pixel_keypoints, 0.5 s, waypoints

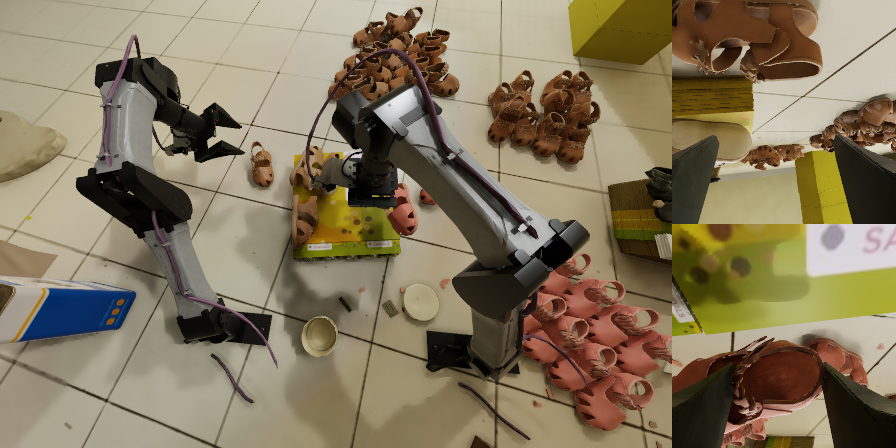R 115 -72 504, 4 26 96, 4 -96 26, 62. L -290 -248 608, 41 13 91, -22 -95 23, 87. Camera 612, -4 -34 -94

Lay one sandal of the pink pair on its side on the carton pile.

R549425563541481551541440546 L373350582408360568413406563
